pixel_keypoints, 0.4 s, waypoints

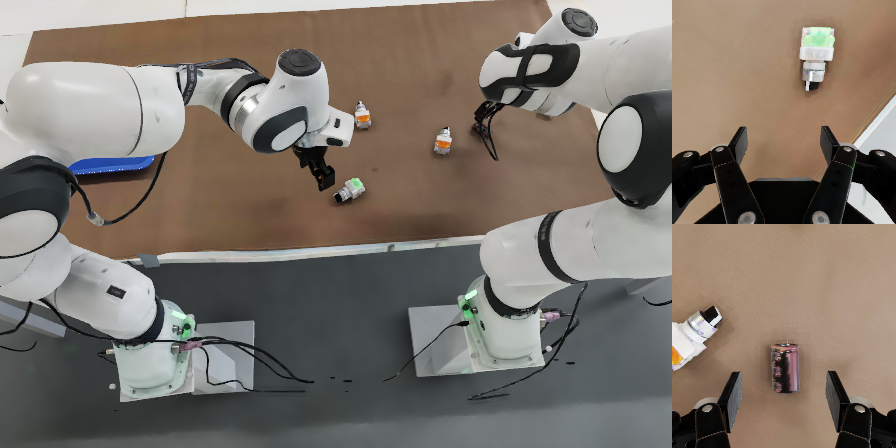R 379 -276 1106, -14 22 96, 81 -54 24, 65. L -51 -109 1022, 2 44 90, 56 74 -38, 73. Camera 967, -2 -43 -90

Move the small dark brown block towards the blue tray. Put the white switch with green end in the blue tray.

R677296500638348499665322501 L479383502494453501471407503
